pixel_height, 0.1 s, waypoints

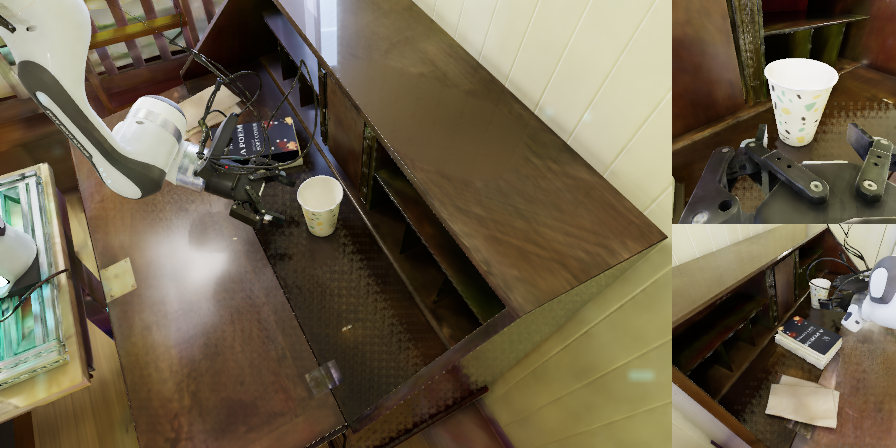R -93 718 526, 93 33 -18, -19 0 -98, 88. Camera 778, 0 84 55, 100 0 0

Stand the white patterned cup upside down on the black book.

R294204054501500501499
